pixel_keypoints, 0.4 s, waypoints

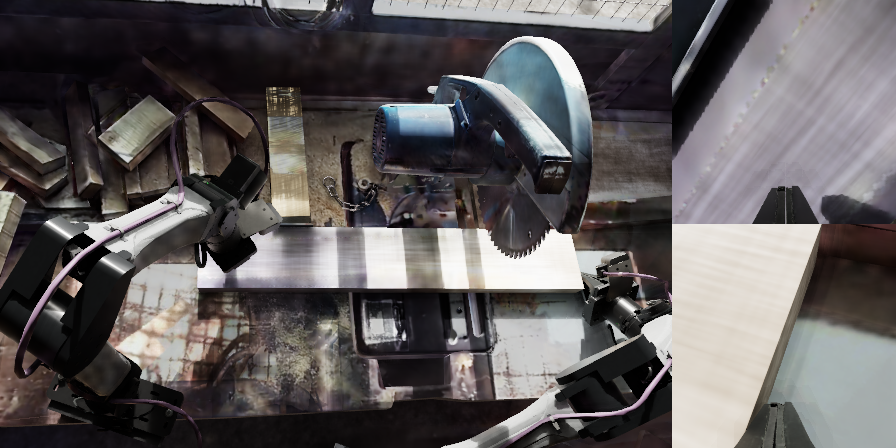R 486 108 1071, -35 -50 79, 93 -28 23, 0. L -184 47 948, -2 31 95, 61 76 -24, 0. Camera 968, 13 -38 -91

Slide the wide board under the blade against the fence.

R785630490733577490741572491 L384509500400546500393533500
